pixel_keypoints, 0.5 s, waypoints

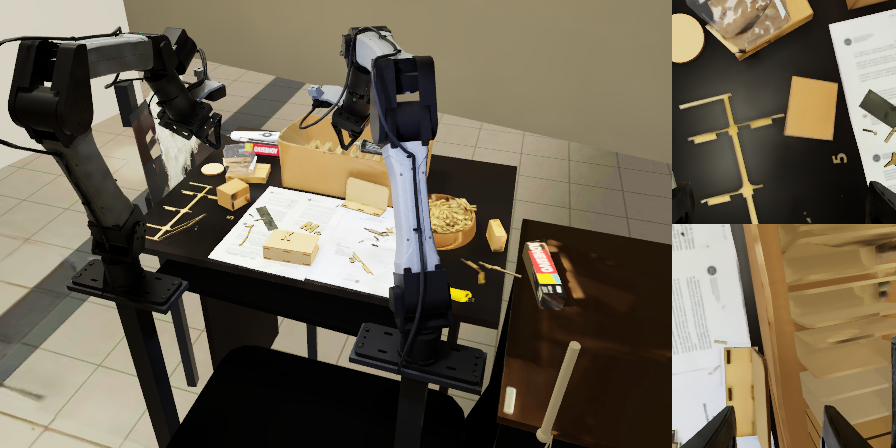R 28 -184 1230, -17 62 77, 45 -65 62, 38. L -284 -181 1198, 23 52 82, 84 32 -44, 78. Camera 712, 0 -82 -57

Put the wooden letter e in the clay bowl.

R491332425480417424493398423 L362360546402424538375404542
